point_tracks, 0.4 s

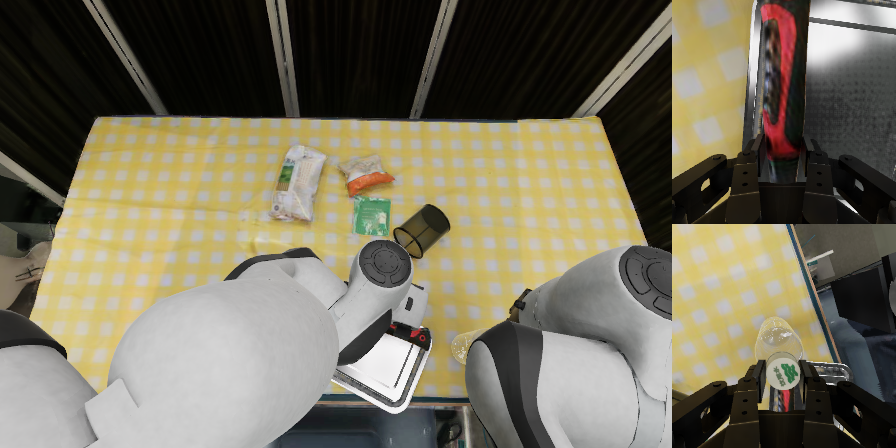R 265 186 606, 0 43 90, -39 83 -39, 29. L 61 187 790, -1 42 91, -35 85 -40, 31. Camera 840, 1 -42 -91
0: (541.0, 328.0, 0.498)
1: (507.8, 327.3, 0.616)
2: (500.9, 356.8, 0.597)
10: (371.0, 301.2, 0.682)
11: (361.6, 327.1, 0.780)
12: (369.6, 303.6, 0.801)

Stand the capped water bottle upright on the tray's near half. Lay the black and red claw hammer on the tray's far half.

0: (545.9, 325.2, 0.477)
1: (508.5, 333.7, 0.590)
2: (505.6, 346.4, 0.582)
10: (372.0, 300.2, 0.676)
11: (360.1, 332.9, 0.769)
12: (372.4, 296.7, 0.800)
